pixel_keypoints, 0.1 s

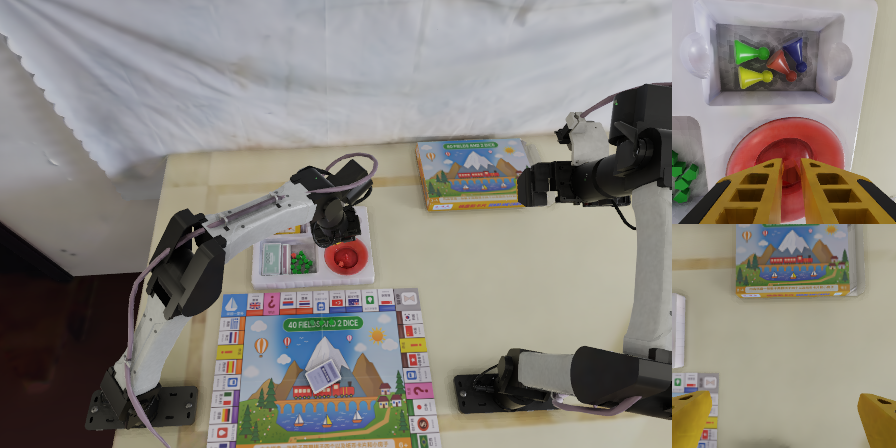R 367 -56 681, -3 5 100, 100 -3 3, 94. L 13 30 922, 19 34 92, 97 -21 -12, 10. Camera 874, 0 -51 -86

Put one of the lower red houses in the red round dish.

R768432500686451500752449500 L496493499511520499501523498
